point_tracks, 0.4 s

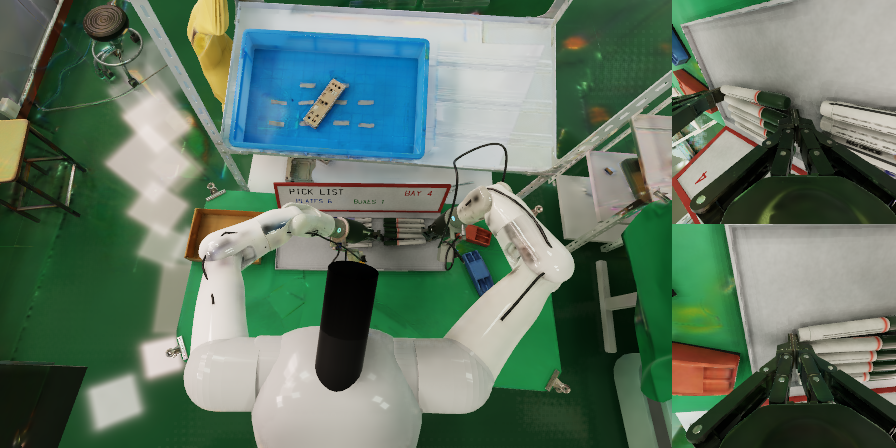R 319 49 1283, -11 27 96, -99 -4 -10, 0. L 155 50 1282, 61 15 78, -79 10 60, 0. Camera 1247, 1 -33 -94
0: (441.7, 229.2, 1.169)
1: (431.3, 238.4, 1.284)
2: (425.7, 238.2, 1.282)
10: (361.4, 233.9, 1.189)
11: (378.4, 238.6, 1.288)
12: (383.4, 238.1, 1.276)

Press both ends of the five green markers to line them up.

0: (442.8, 222.0, 1.176)
1: (432.4, 231.8, 1.292)
2: (426.8, 231.6, 1.290)
10: (360.1, 227.4, 1.196)
11: (377.0, 232.5, 1.295)
12: (382.0, 232.0, 1.283)
